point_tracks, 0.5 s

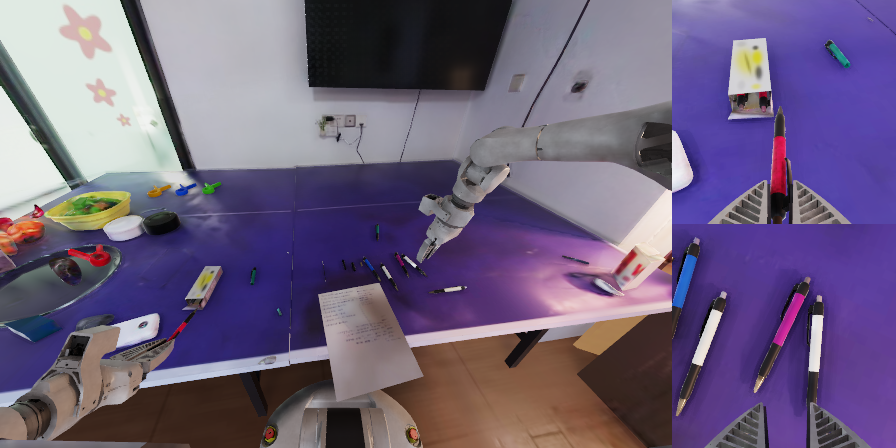R 297 110 772, -13 70 70, 84 -30 45, 27. L -405 287 543, 1 11 99, 100 8 -2, 13. Base. Camera 610, 1 -84 -55
0: (440.1, 232.5, 0.688)
1: (419.3, 259.0, 0.762)
2: (428.6, 254.0, 0.783)
10: (116.3, 371.9, 0.423)
11: (172.0, 345.7, 0.542)
12: (158.3, 344.4, 0.543)
base: (0.000, 0.000, 0.000)

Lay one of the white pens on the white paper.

0: (443.8, 233.4, 0.694)
1: (422.5, 259.0, 0.770)
2: (432.6, 254.5, 0.789)
10: (109.9, 374.9, 0.422)
11: (163.4, 348.3, 0.541)
12: (154.9, 348.1, 0.541)
